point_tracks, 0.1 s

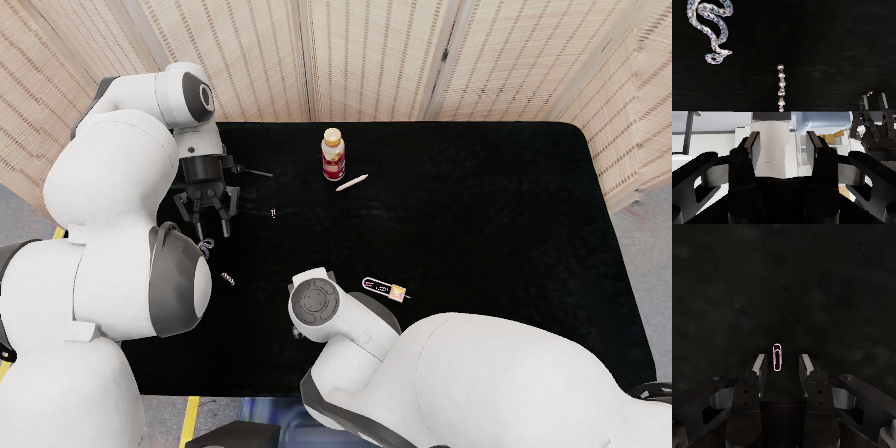R -22 229 808, 2 37 93, 95 -29 10, 30. L -261 14 776, 12 98 16, 99 -12 -1, 42. Camera 857, -2 -38 -92
0: (323.2, 319.8, 0.697)
1: (315.4, 330.2, 0.806)
2: (336.7, 323.1, 0.810)
10: (204.0, 174.3, 0.757)
11: (228.5, 228.6, 0.775)
12: (199.9, 232.2, 0.776)

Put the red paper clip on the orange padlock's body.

0: (320.4, 318.2, 0.702)
1: (312.8, 328.9, 0.811)
2: (334.0, 322.0, 0.815)
10: (204.0, 174.3, 0.757)
11: (228.5, 228.5, 0.776)
12: (200.0, 232.2, 0.776)
